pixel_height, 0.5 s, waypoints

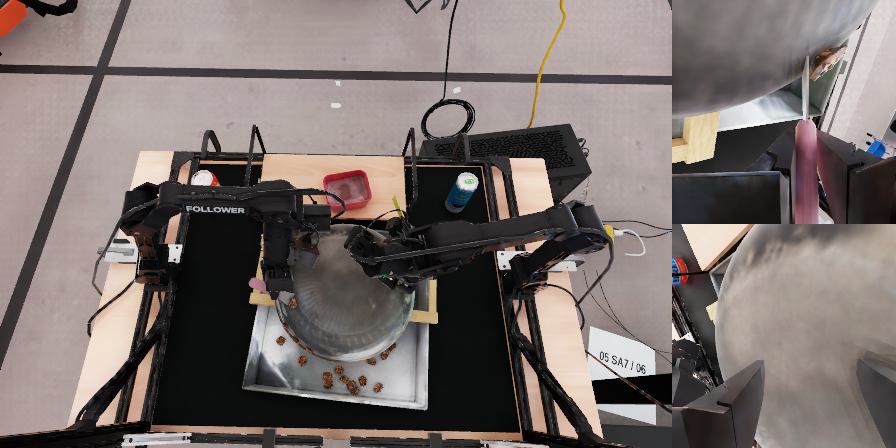R 53 820 276, -50 82 28, 73 57 -37, 50. L -135 846 214, -9 73 -68, 20 -66 -73, 10. Camera 1026, -1 91 41, 100 1 0

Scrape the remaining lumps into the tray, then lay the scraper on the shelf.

R364262203500500498501 L275295204497499489490
